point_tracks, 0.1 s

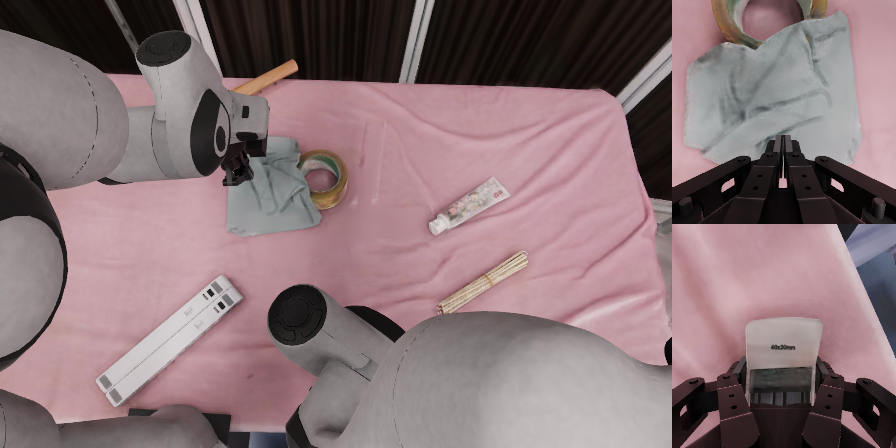R 15 240 791, 18 43 88, -45 83 -32, 51. L -169 -97 865, 12 36 93, -1 93 -36, 1. Camera 853, 1 -36 -93
0: (331.9, 350.7, 0.685)
1: (354.1, 345.0, 0.802)
2: (335.3, 383.9, 0.779)
10: (223.2, 137.8, 0.754)
11: (245.1, 177.1, 0.861)
12: (246.1, 166.9, 0.869)

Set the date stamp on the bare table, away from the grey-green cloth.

0: (331.9, 350.5, 0.685)
1: (349.7, 354.2, 0.797)
2: (339.9, 374.3, 0.785)
10: (223.1, 137.9, 0.754)
11: (245.0, 176.8, 0.861)
12: (245.9, 167.0, 0.869)
